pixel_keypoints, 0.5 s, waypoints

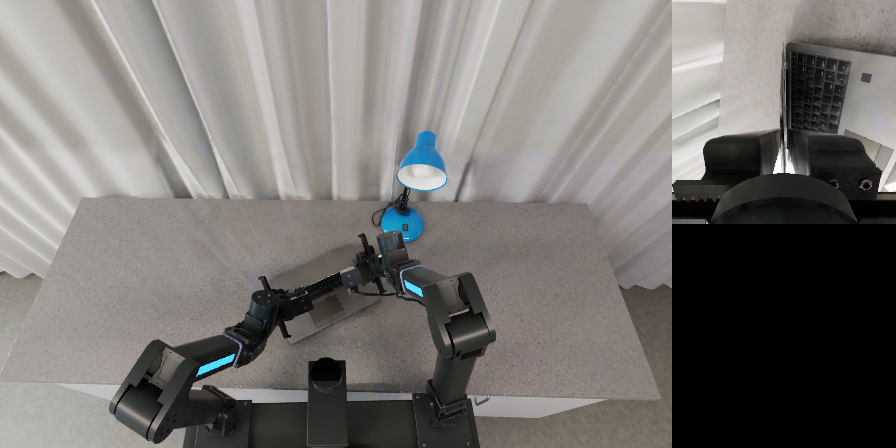R 57 104 1089, -52 -1 86, 33 92 20, 7. L -134 184 1038, 23 -30 92, -31 -92 -22, 5. Camera 1129, -2 -53 -85

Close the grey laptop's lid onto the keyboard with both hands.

R553591518525571513527580513 L440667518454619512457627512
